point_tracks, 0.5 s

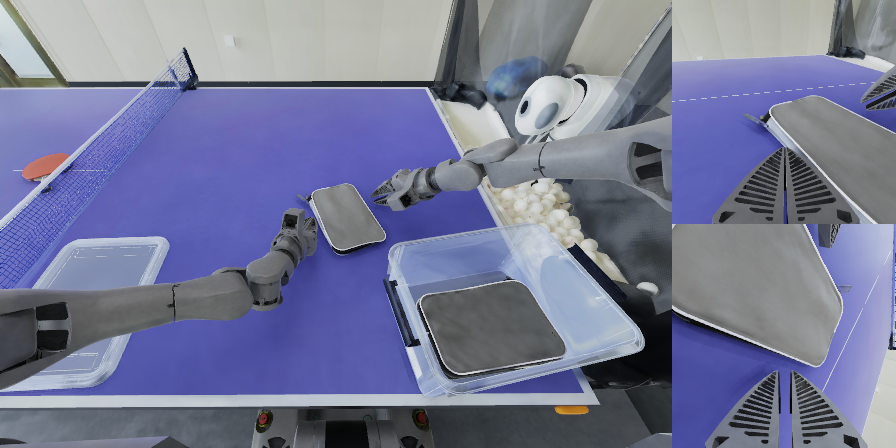R 131 -86 884, -49 10 87, -56 -80 -22, 14. L -75 -9 829, 18 -36 91, 98 17 -13, 0. Base. Head 0 49. Camera 650, 0 -66 -75
0: (402.0, 190.1, 0.780)
1: (379.0, 202.0, 0.888)
2: (373.6, 193.5, 0.880)
10: (299.3, 237.2, 0.719)
11: (314.5, 221.7, 0.827)
12: (308.2, 220.6, 0.830)
base: (0.000, 0.000, 0.000)
head: (-0.002, 0.847)

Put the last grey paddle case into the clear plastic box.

0: (397.2, 195.4, 0.786)
1: (375.0, 206.7, 0.894)
2: (369.4, 198.2, 0.887)
10: (303.6, 240.1, 0.729)
11: (318.1, 224.6, 0.837)
12: (311.9, 223.5, 0.840)
